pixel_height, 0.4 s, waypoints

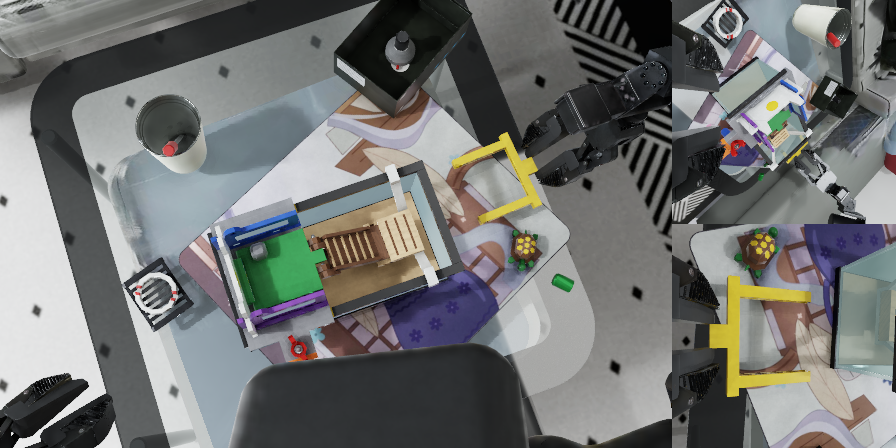R 283 1125 333, -46 87 -20, -39 0 92, 21. L -263 910 10, 62 53 58, 78 -49 -39, 32. Camera 1174, 0 98 21, 100 0 0

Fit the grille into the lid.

R521144195512501504479 L114358177473458523482
